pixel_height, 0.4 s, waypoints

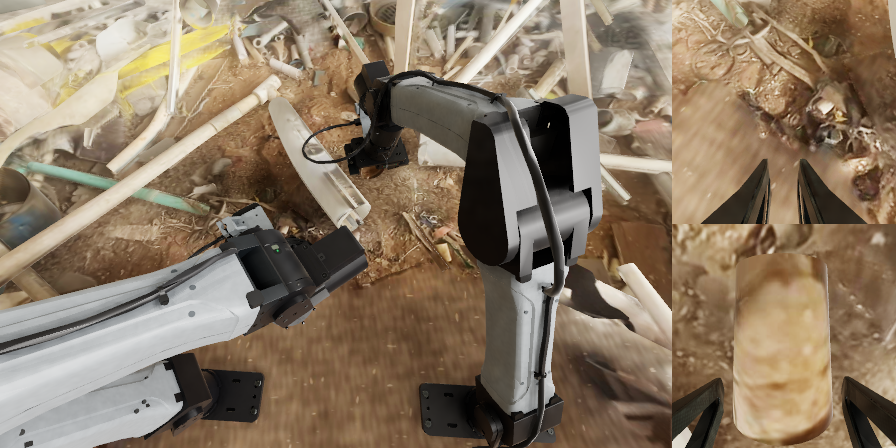R 75 510 408, -5 97 23, 98 0 21, 80. L -126 446 165, -37 75 55, 82 -1 57, 21. Camera 544, -1 89 46, 100 1 0

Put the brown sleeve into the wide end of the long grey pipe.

R371168034500500500465 L267257098500500500499
